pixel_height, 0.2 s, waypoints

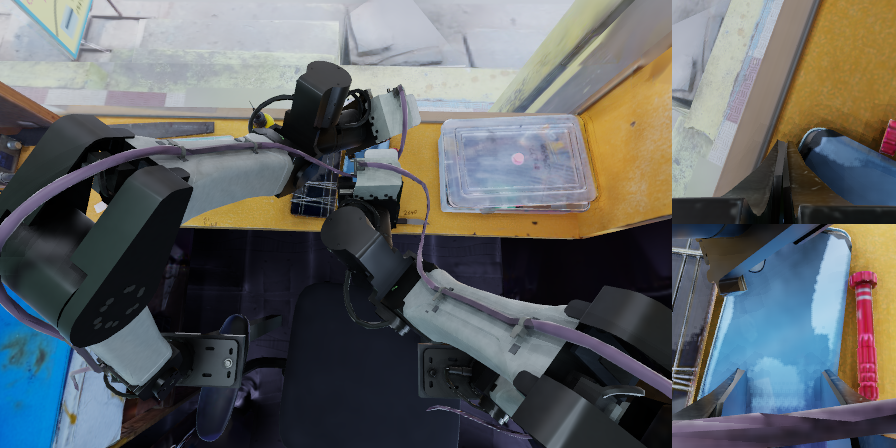R 38 542 182, 0 38 92, 100 -2 1, 41. L 63 546 297, 76 48 43, 30 33 -89, 0. Camera 570, -3 98 21, 100 3 0

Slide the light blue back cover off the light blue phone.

R365189029500497501501 L379132028497502501500
